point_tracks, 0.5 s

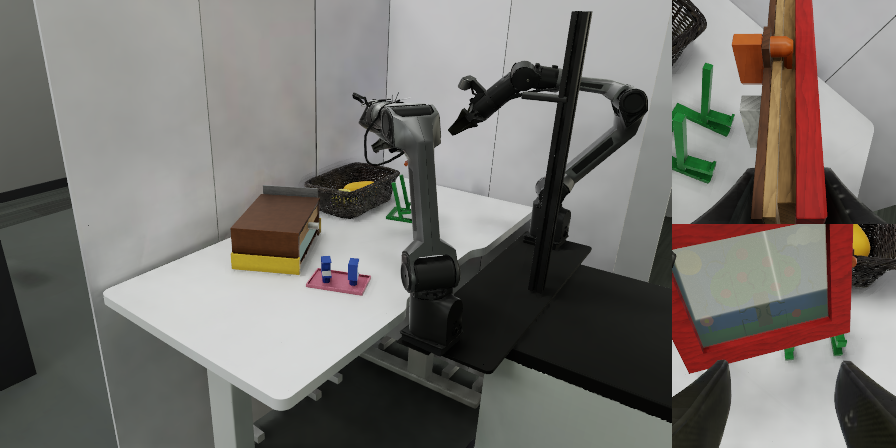R 323 -257 1491, -64 51 57, 47 -33 82, 50. L 188 -211 1478, 46 16 87, 84 -40 -37, 26. Camera 636, 1 -92 -38
0: (492.2, 99.5, 1.423)
1: (452.5, 130.7, 1.463)
2: (460.1, 125.7, 1.520)
10: (390.0, 130.5, 1.373)
11: (414.5, 140.5, 1.470)
12: (399.3, 148.4, 1.486)

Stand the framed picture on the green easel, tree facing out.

0: (491.6, 102.0, 1.426)
1: (452.3, 133.3, 1.467)
2: (460.1, 128.0, 1.524)
10: (390.1, 144.1, 1.436)
11: (409.1, 158.6, 1.536)
12: (402.2, 160.0, 1.544)
